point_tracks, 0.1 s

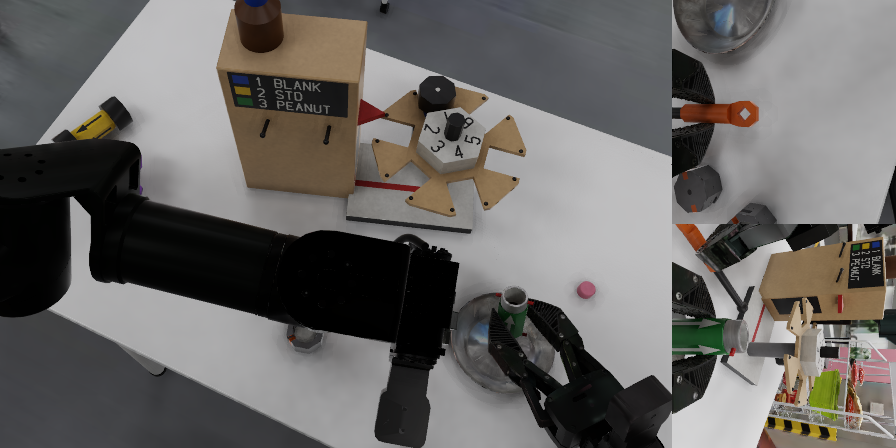R 207 103 759, -40 -68 62, 91 -38 17, 32. L 87 120 803, 4 19 98, -98 -17 7, 18. Camera 826, 0 -44 -90
0: (572.0, 394.8, 0.684)
1: (490.3, 318.9, 0.754)
2: (527.7, 301.7, 0.763)
10: (412.5, 313.5, 0.685)
11: (390.2, 315.8, 0.804)
12: (419.9, 321.1, 0.801)

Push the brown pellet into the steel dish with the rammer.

0: (569.2, 395.6, 0.683)
1: (492.0, 317.5, 0.754)
2: (520.6, 304.2, 0.760)
10: (407.0, 317.1, 0.671)
11: (395.0, 319.6, 0.789)
12: (414.2, 322.4, 0.787)
